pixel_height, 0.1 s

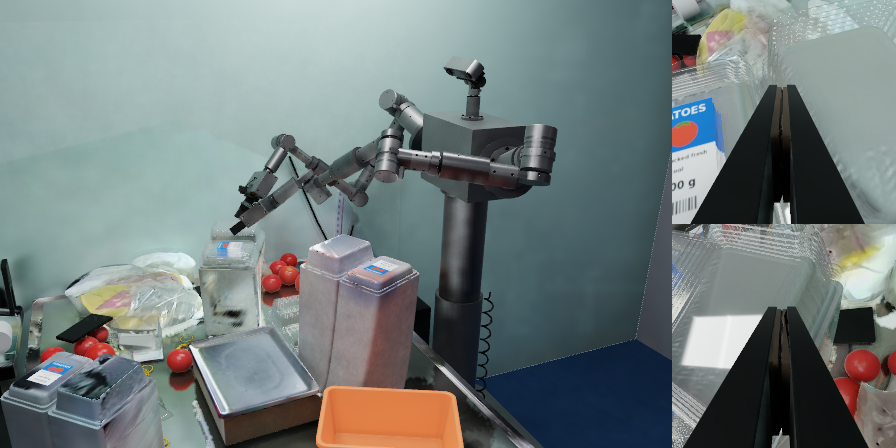R -316 672 1926, -52 72 -47, -41 27 87, 0. L -312 679 1807, -76 63 17, 27 6 96, 0. Camera 969, 0 34 94, 100 0 0

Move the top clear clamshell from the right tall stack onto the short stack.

R240211310499499500500 L235225305500500500500
